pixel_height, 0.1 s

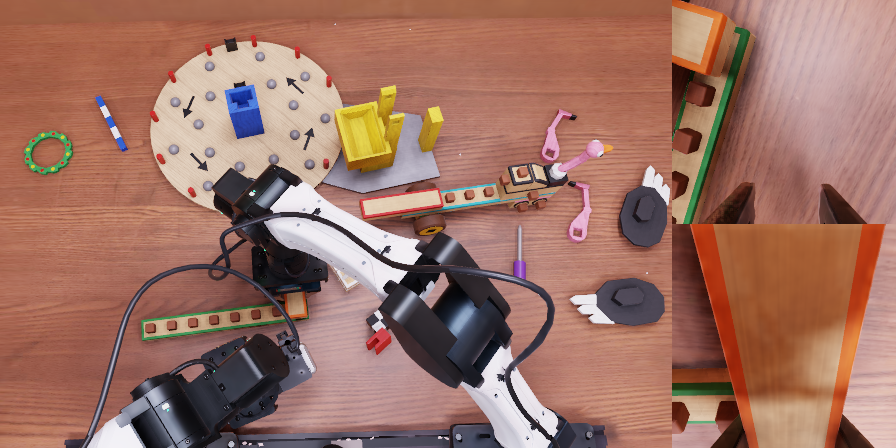R -51 845 183, 3 96 -26, 99 0 13, 31. L -93 823 75, 24 90 36, 43 23 -87, 27. Camera 895, 1 95 33, 100 -1 0

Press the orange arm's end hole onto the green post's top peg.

R296290049503503498469 L262364072500500500500
